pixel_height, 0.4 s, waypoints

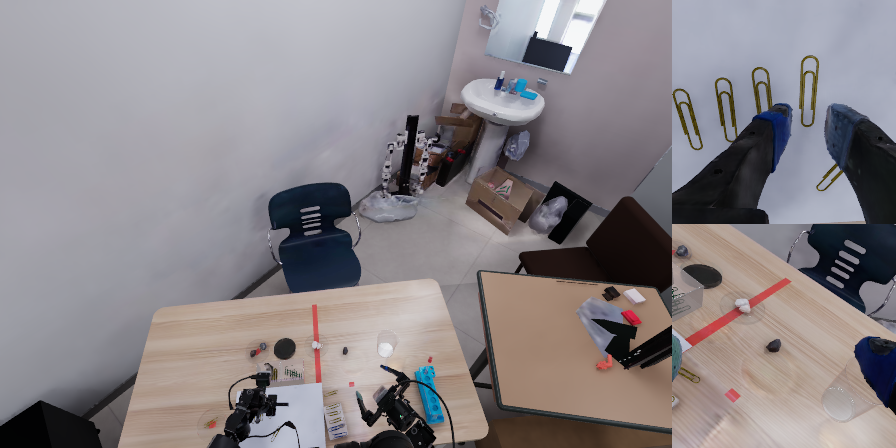R 68 1056 328, -58 24 78, 72 -29 63, 94. L -265 1247 301, 3 99 13, 100 -3 0, 19. Camera 1281, -2 74 67, 100 3 0

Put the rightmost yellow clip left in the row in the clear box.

L270410012499500500501
